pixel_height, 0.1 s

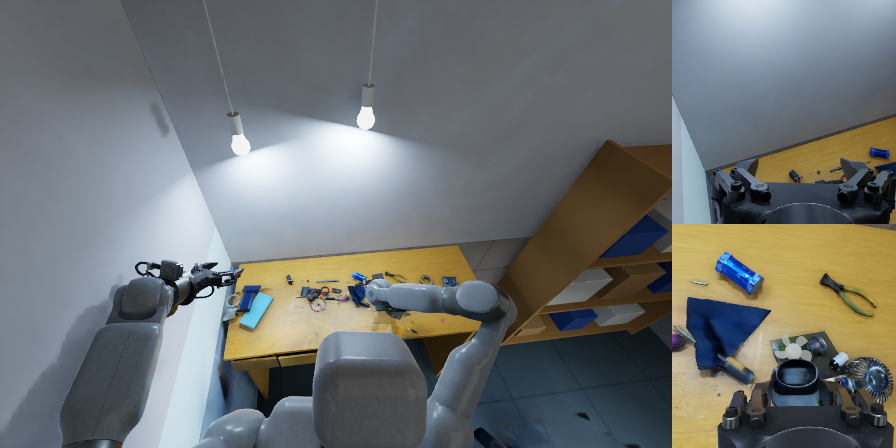R 214 1116 636, 16 89 42, 97 -22 11, 50. L -315 694 503, 24 59 77, 96 -3 -27, 89. Camera 1212, 1 71 70, 100 -1 0

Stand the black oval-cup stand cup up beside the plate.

R375305090502499505489
